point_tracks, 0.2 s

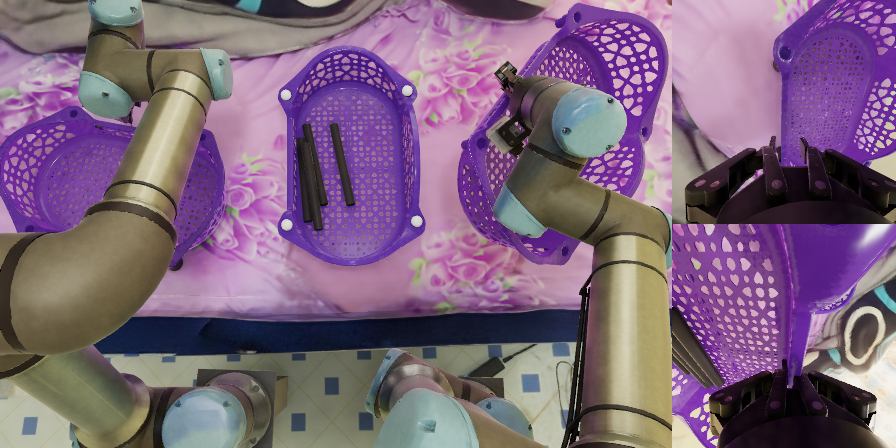R 309 -237 832, 4 -40 91, -72 -65 -26, 5. L -431 -239 993, -32 30 90, -21 90 -38, 40. Camera 1039, -2 -26 -96
0: (535.2, 100.4, 0.723)
1: (516.1, 94.3, 0.836)
2: (507.1, 83.9, 0.829)
10: (126.0, 76.6, 0.885)
11: (125.3, 121.7, 0.981)
12: (135.9, 98.5, 1.004)

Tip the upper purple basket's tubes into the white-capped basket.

0: (516.7, 95.8, 0.684)
1: (486.0, 83.2, 0.793)
2: (478.7, 75.2, 0.785)
10: (126.0, 76.6, 0.885)
11: (125.4, 121.7, 0.981)
12: (135.9, 98.6, 1.004)
